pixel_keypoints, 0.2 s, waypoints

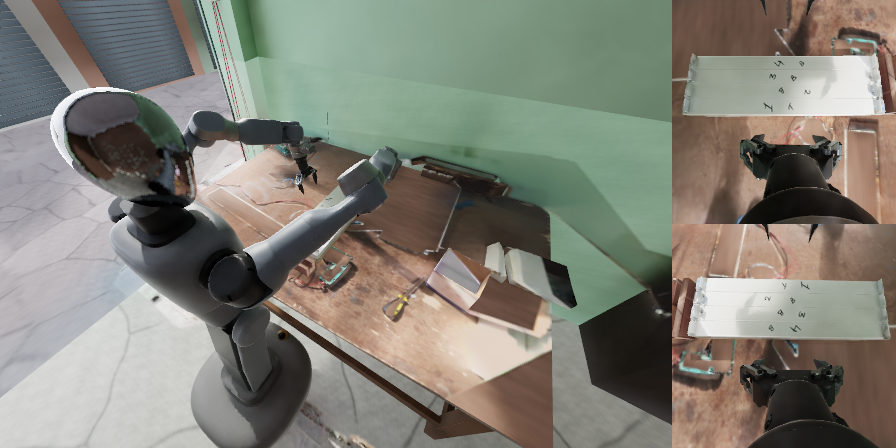R 126 -66 1111, -20 58 79, 53 -61 59, 103. L -134 -180 1226, 19 77 61, -55 60 -58, 103. Camera 874, 0 -70 -72

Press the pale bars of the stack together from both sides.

R535453495521493491534468499 L467417501466456501479438502
